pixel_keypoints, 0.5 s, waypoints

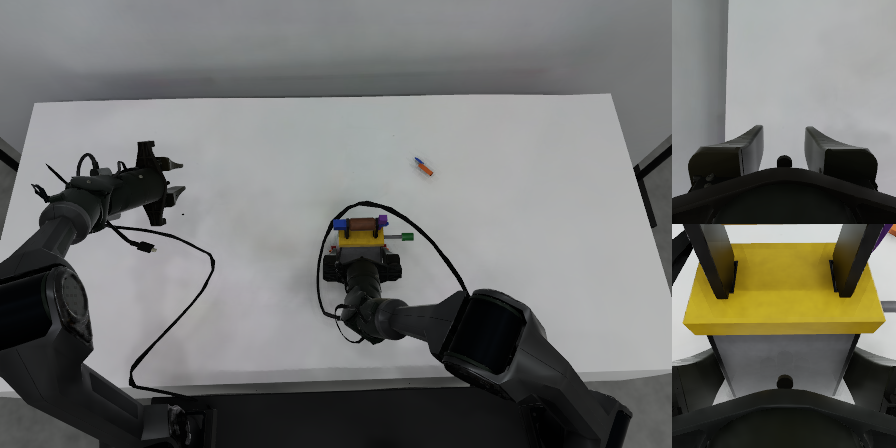R 47 62 954, -2 -39 92, 100 -1 1, 90. L -295 -85 886, 26 -25 93, 6 97 24, 35. Camera 954, -2 -38 -93

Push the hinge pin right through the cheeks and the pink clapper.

R529599473495554478556552477 L324431495366444496374398489
